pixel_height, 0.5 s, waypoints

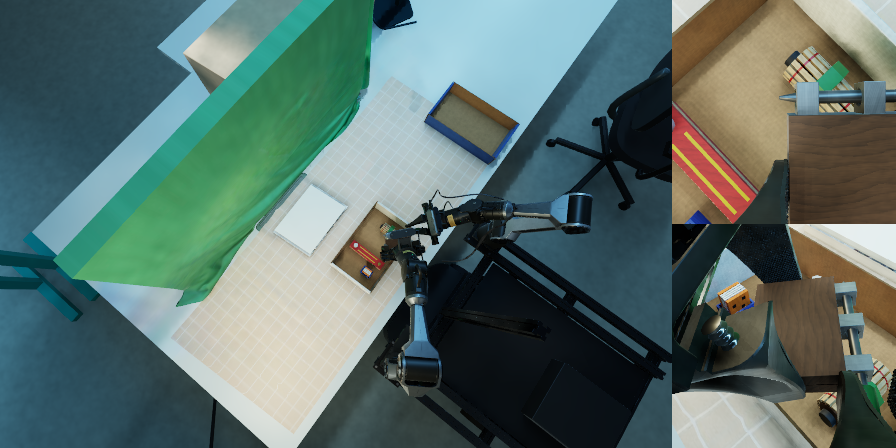R 263 1078 211, -83 53 -17, -19 1 98, 20. L 219 1089 156, -3 89 45, 99 -5 15, 78. Camera 1218, 0 98 21, 100 0 0

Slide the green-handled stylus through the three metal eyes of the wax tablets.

R412230134499500498480 L396246127499498501459
